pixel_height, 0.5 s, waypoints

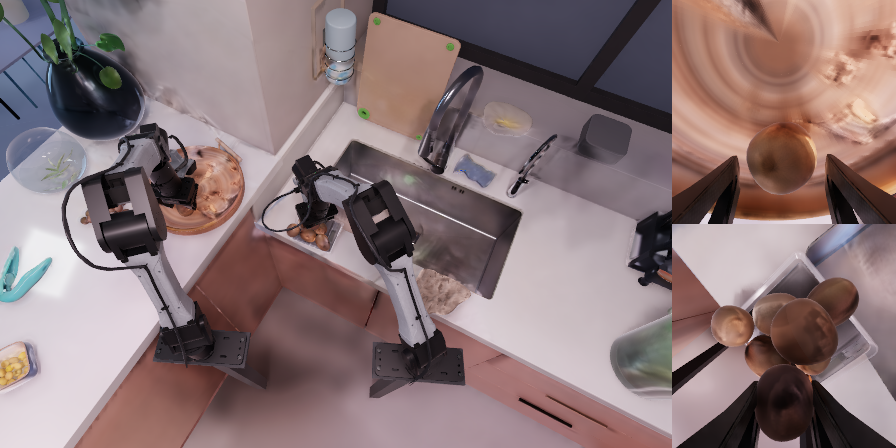R -43 987 518, -14 99 9, 89 9 44, 35. L -390 905 522, 0 100 0, 99 0 -11, 58. Camera 1094, 2 89 46, 100 -2 0

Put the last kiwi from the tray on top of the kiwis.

R315229077496501497497 L184207176500500500501
